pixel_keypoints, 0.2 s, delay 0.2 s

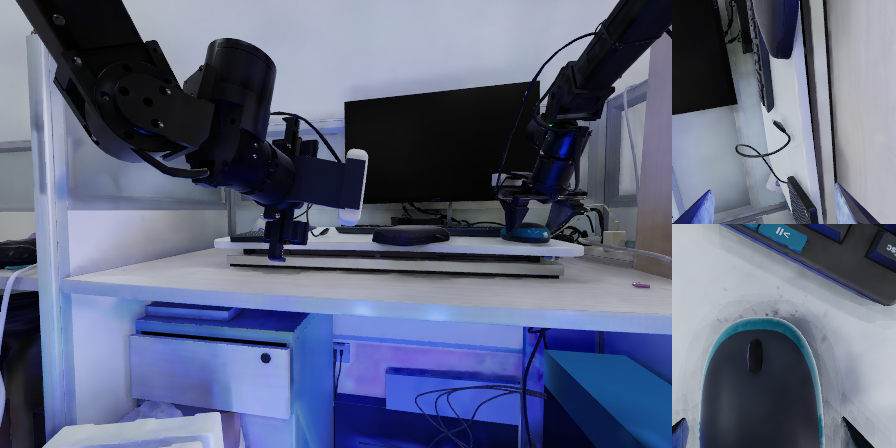R 367 14 586, -8 88 46, 99 0 17, 74. L -33 -28 426, 36 20 91, -10 98 -18, 59. Camera 126, -1 -100 -4

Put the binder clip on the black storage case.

R724382472674478476720478478 L426424500473513499480427501
